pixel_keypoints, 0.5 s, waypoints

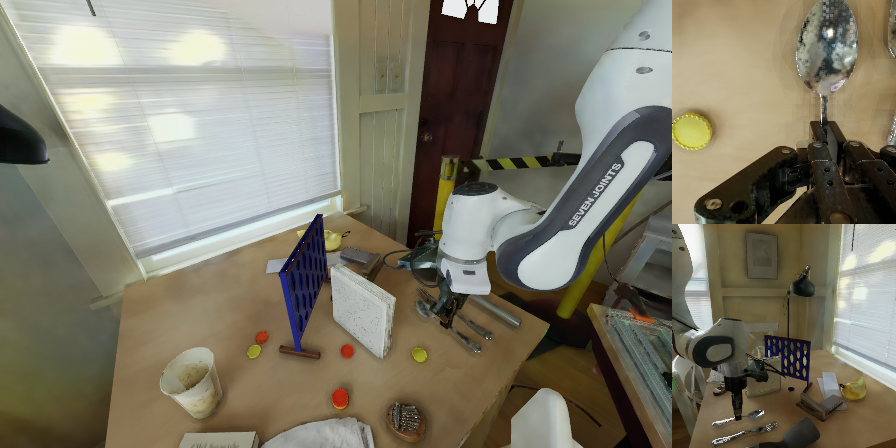R 269 238 596, 6 88 47, 81 -32 49, 8. Camera 537, -6 -88 -47

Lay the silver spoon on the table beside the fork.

R612592517596656503612637532
